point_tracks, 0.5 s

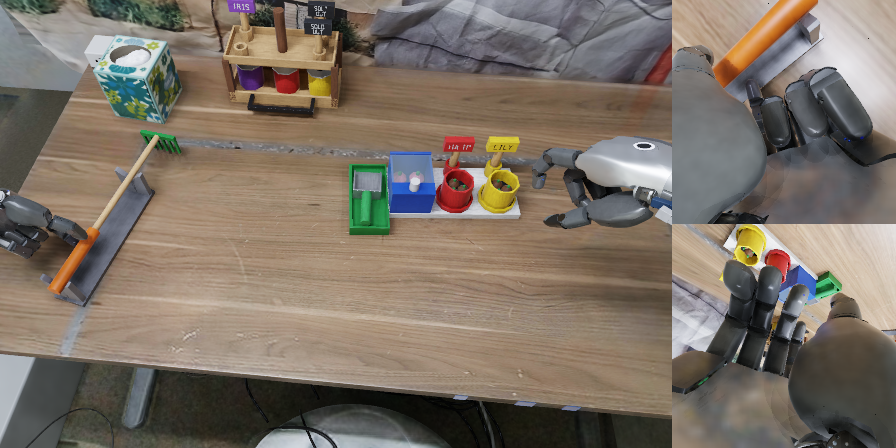R 273 -28 649, -72 35 60, -12 -92 38, 40, tips -71 138 237, -72 189 235, -92 134 186, -105 129 162, -108 128 139. L -434 28 839, 71 62 32, -59 28 76, 40, tips -75 135 220, -73 188 220, -36 153 135, -15 153 131, 1 157 123. Camera 786, 0 -54 -84
0: (649.8, 163.2, 0.576)
1: (554.7, 223.5, 0.637)
2: (541.5, 181.6, 0.660)
3: (-0.071, 0.138, 0.237)
4: (-0.072, 0.189, 0.235)
5: (-0.092, 0.134, 0.186)
6: (-0.105, 0.129, 0.162)
7: (-0.108, 0.128, 0.139)
10: (9.5, 194.6, 0.801)
11: (72.4, 245.2, 0.862)
12: (79.4, 236.2, 0.817)
13: (-0.075, 0.135, 0.220)
14: (-0.073, 0.188, 0.220)
15: (-0.036, 0.153, 0.135)
16: (-0.015, 0.153, 0.131)
17: (0.001, 0.157, 0.123)

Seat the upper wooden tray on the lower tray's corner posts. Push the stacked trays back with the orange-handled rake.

0: (649.9, 163.0, 0.576)
1: (555.0, 224.2, 0.637)
2: (541.3, 180.7, 0.661)
4: (-0.072, 0.189, 0.234)
7: (-0.107, 0.128, 0.139)
10: (-32.4, 175.5, 0.759)
11: (36.1, 230.7, 0.822)
12: (41.7, 220.0, 0.774)
13: (-0.075, 0.136, 0.220)
